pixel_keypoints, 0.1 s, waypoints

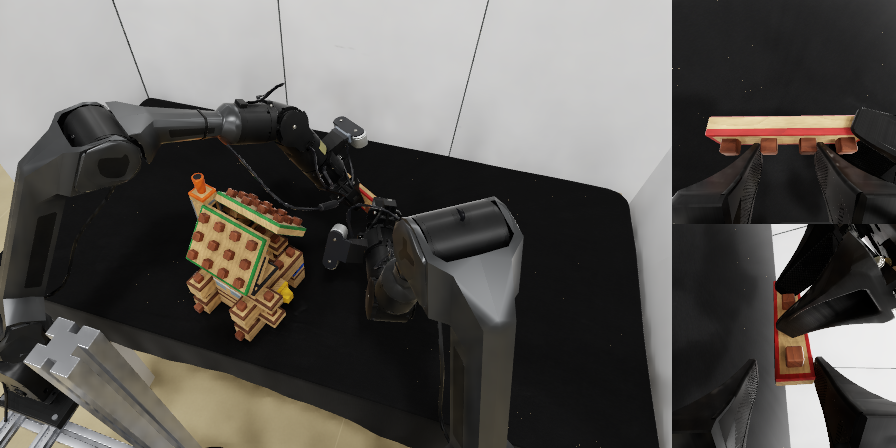R 72 -16 819, -1 -57 82, 15 -81 -57, 47. L 25 -52 844, 50 47 73, 52 51 -68, 45. Camera 736, 0 -63 -77

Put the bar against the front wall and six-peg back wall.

R546549500535509502544461498 L472360468513419493507411456
